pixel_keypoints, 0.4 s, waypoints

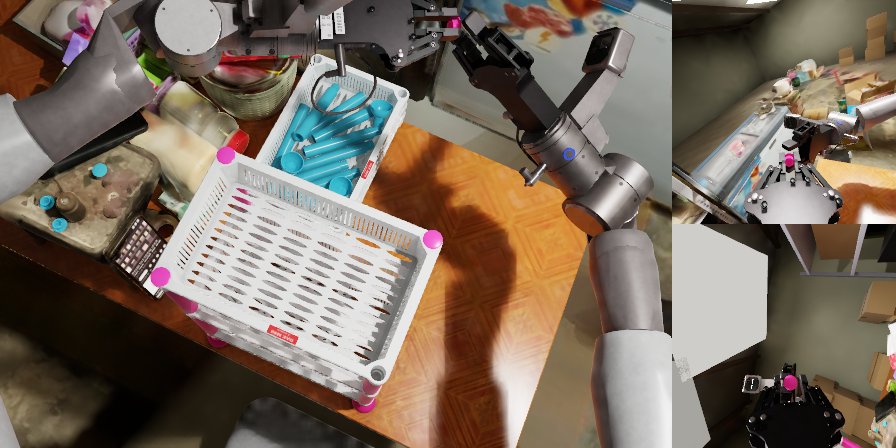R 136 -204 672, -69 -67 -28, -33 -6 94, 29. L 116 -205 658, 99 -5 16, 6 100 -1, 12. Camera 1018, 0 -34 -94

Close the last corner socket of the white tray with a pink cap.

R693327498635198502613213496 L497204500613217500611189500
